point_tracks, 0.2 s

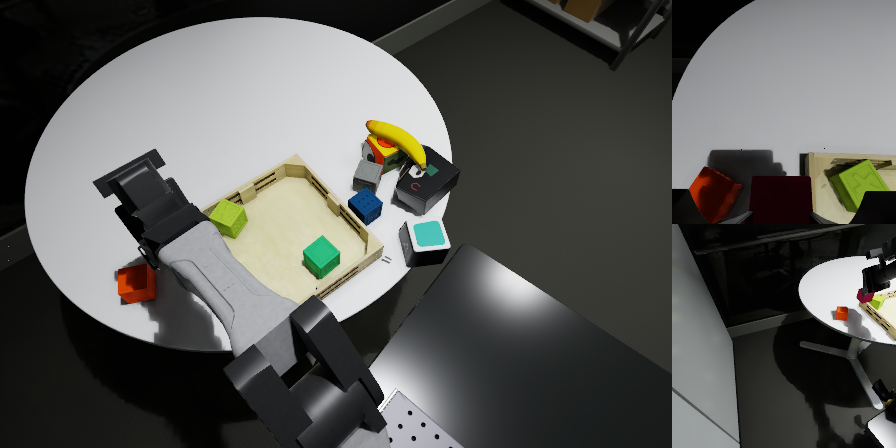R -275 23 727, -46 -13 88, 77 -55 33, 42. Camera 767, 1 -51 -86
0: (184.3, 250.7, 0.622)
1: (156.5, 247.8, 0.717)
2: (189.5, 227.3, 0.737)

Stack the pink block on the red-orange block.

0: (162.2, 253.2, 0.624)
1: (134.8, 253.6, 0.716)
2: (165.0, 232.4, 0.737)
